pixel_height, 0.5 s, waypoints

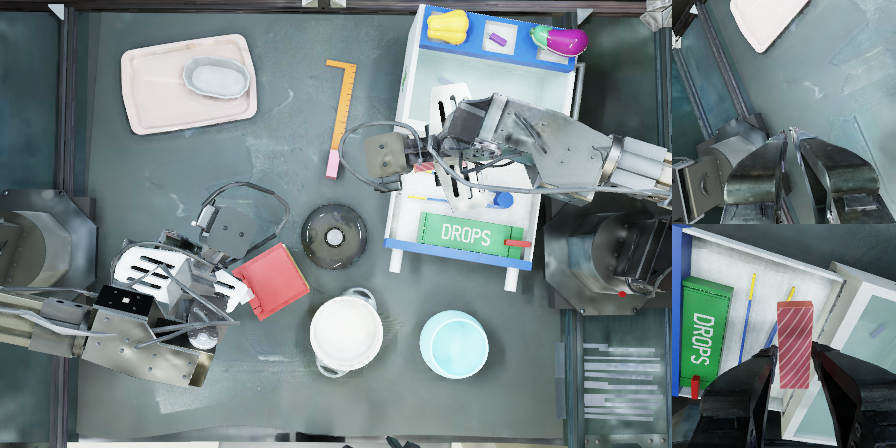R 165 681 128, -2 100 3, -16 -4 99, 24. L -196 656 19, -33 76 56, 75 57 -33, 0. Camera 861, 3 100 6, 100 -3 0

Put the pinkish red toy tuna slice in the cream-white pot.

R368288143506471500489 L171237205
